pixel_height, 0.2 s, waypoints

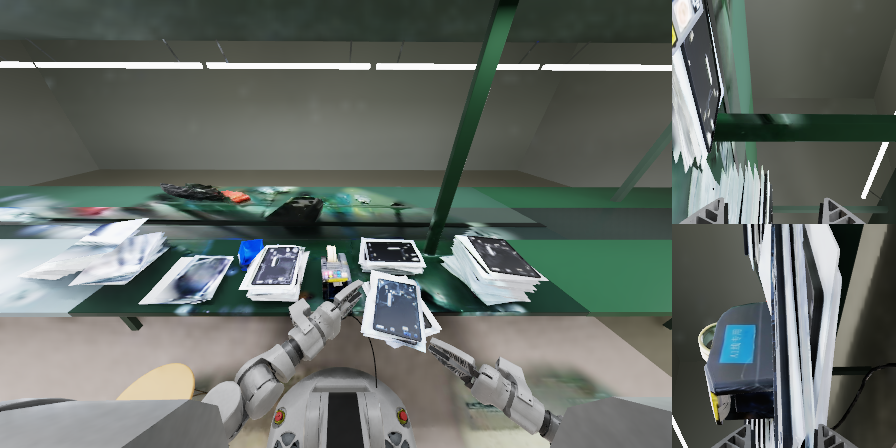R 316 639 329, -71 6 70, 4 100 -4, 29. L 71 483 418, 69 0 72, 0 -100 0, 43. Base. Camera 672, 0 50 87, 100 0 0

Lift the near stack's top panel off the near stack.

R434346033500500500501 L358290189500500500501 B500500500
